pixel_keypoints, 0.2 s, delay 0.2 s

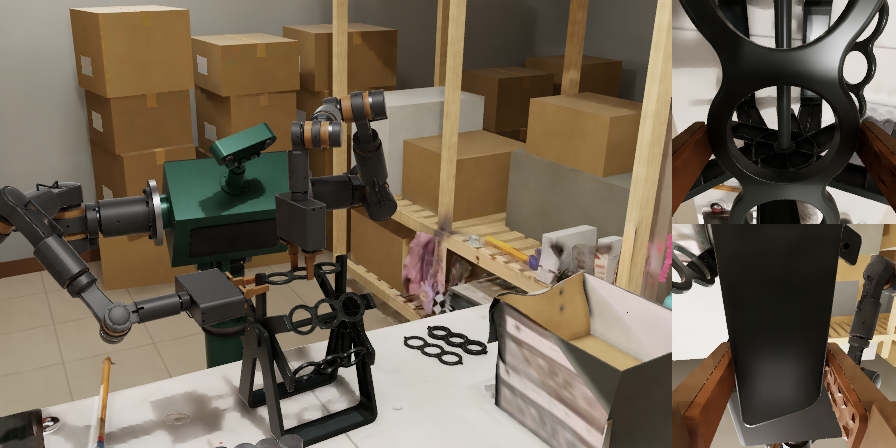R -155 121 1448, 86 -17 48, -51 -35 79, 33. L -70 93 1490, 2 96 27, 51 23 -83, 59. Base. Head 19 44. Camera 932, 0 -94 -34

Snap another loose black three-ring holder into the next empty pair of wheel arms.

R366610500428597502418583498 L465487501477580498457561505 E500500
